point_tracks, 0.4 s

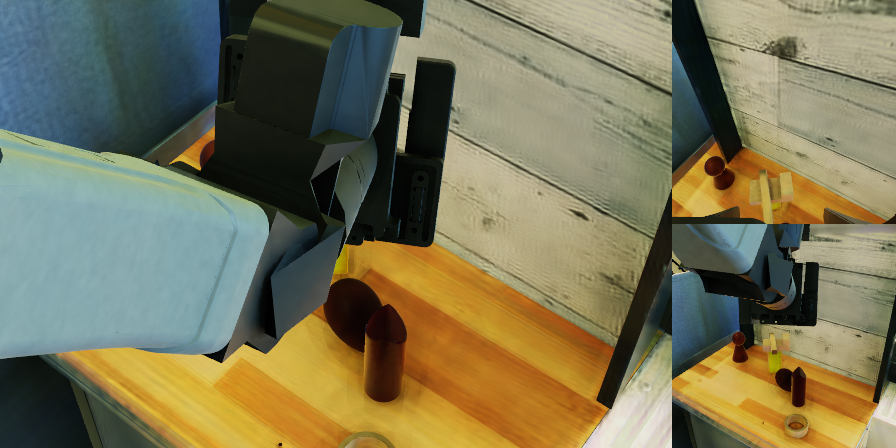R 4 -27 654, 16 -35 92, 98 14 -12, 73. Camera 627, 0 -66 -76
0: (305.3, 254.5, 0.543)
1: (268.5, 169.7, 0.660)
2: (417.9, 190.1, 0.648)

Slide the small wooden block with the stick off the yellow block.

0: (305.6, 271.2, 0.569)
1: (259.1, 195.9, 0.686)
2: (403.6, 209.5, 0.678)
